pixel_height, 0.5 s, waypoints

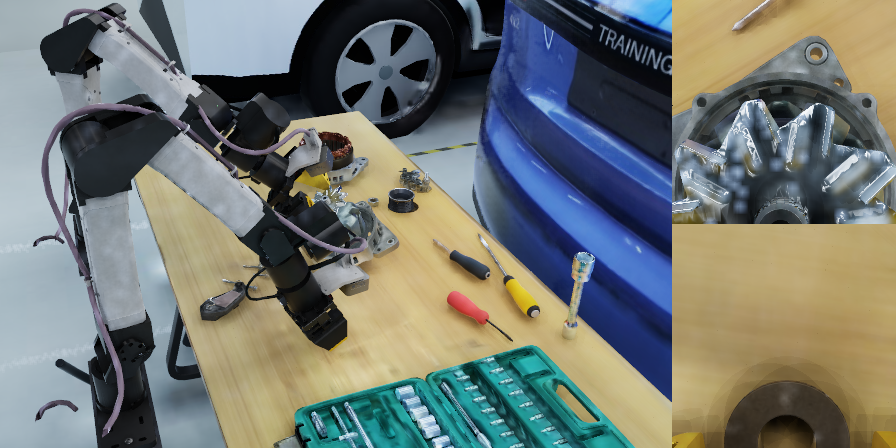R -17 745 906, 35 91 21, 51 0 -86, 52. L -26 627 1117, 78 62 10, -8 26 -96, 77. Camera 759, 0 52 86, 100 0 0

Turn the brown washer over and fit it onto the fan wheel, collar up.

R326329016500499499499 L325206117503496500488
